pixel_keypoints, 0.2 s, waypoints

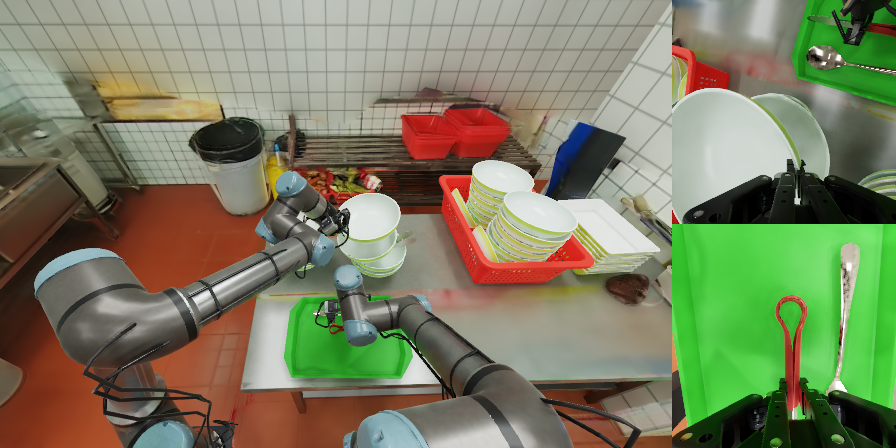R 75 356 930, 15 70 70, -1 -71 71, 15. L 29 27 944, 50 43 75, -79 59 18, 4. Camera 975, 1 -71 -71

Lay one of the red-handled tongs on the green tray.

R518635515522663519521654508 L487485524505511517507508518
